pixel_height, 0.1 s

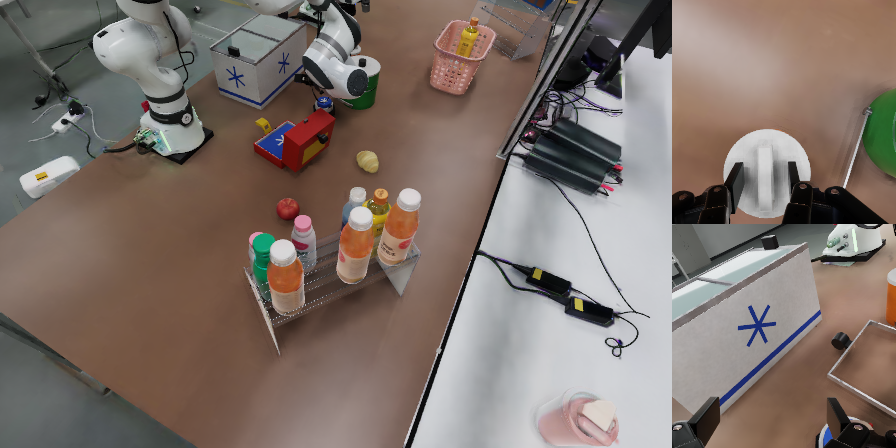R -49 733 1138, -40 50 77, 91 28 29, 87. L 102 761 1448, 24 97 1, 2 0 -100, 40. Camera 877, 4 81 59, 100 -5 0

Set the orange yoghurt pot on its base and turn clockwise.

R317091110508468488501 L351044116500500500499
